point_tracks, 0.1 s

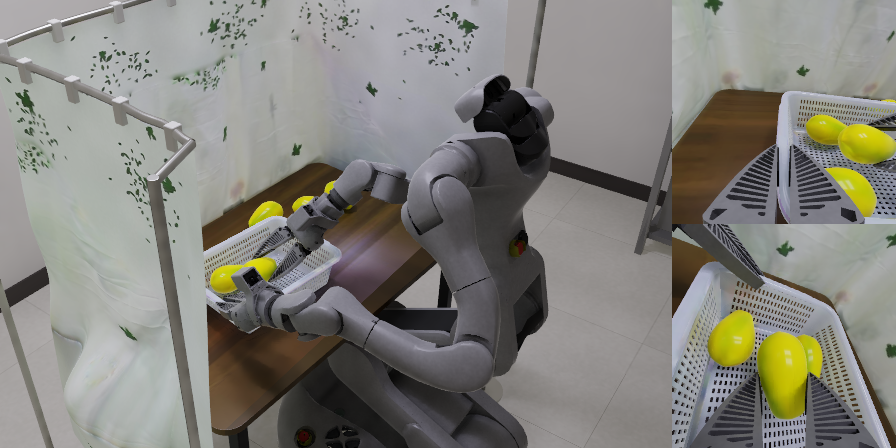R -174 107 1880, -71 66 24, -60 -75 29, 59. L -255 181 1741, -58 2 81, 69 -51 51, 14. Camera 1235, 0 -83 -56
0: (299.7, 235.2, 1.852)
1: (274.8, 279.6, 1.869)
2: (256.5, 255.0, 1.892)
10: (250.0, 306.7, 1.643)
11: (229.8, 299.1, 1.749)
12: (218.4, 307.4, 1.732)

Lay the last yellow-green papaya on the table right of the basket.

0: (314.7, 216.9, 1.866)
1: (286.7, 258.6, 1.883)
2: (271.3, 235.8, 1.904)
10: (250.1, 306.6, 1.643)
11: (228.7, 299.9, 1.748)
12: (219.6, 306.5, 1.734)
